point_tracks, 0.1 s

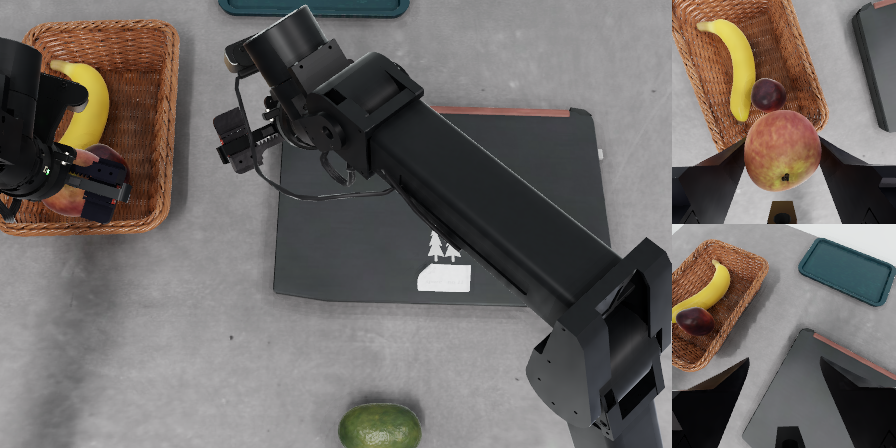R -59 -114 819, -30 -13 94, 87 -44 22, 81. L -274 -39 807, 8 12 99, 95 28 -11, 68. Camera 848, 1 -42 -91
0: (312.1, 117.6, 0.706)
1: (239.0, 137.3, 0.808)
2: (322.7, 99.1, 0.830)
10: (20.9, 165.3, 0.688)
11: (115.0, 199.1, 0.802)
12: (38.3, 176.0, 0.812)

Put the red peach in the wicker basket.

0: (341.6, 106.6, 0.714)
1: (269.9, 126.0, 0.820)
2: (358.0, 94.4, 0.839)
10: (29.5, 132.2, 0.705)
11: (114.8, 163.3, 0.820)
12: (51.0, 146.1, 0.828)
